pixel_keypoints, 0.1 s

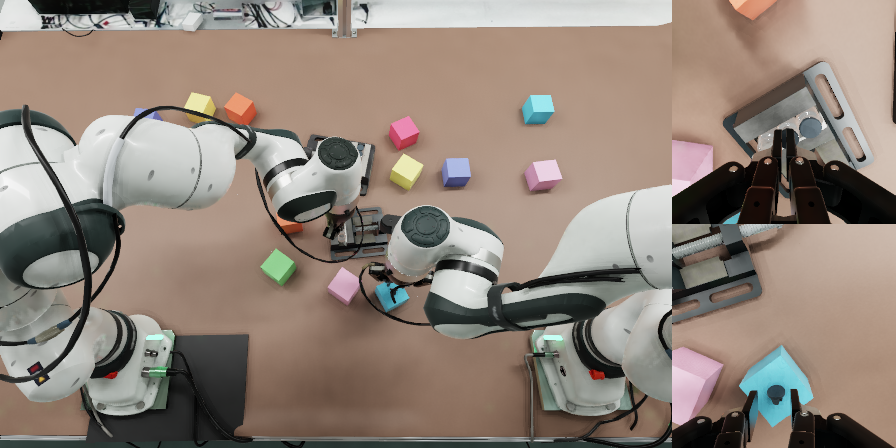R 138 133 937, 1 37 93, 99 15 -7, 30. L 9 5 1031, 2 36 93, 42 -85 32, 6. Camera 1035, -1 -36 -93

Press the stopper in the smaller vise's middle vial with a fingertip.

R567566500547584500572590500 L505474504507497502503506505
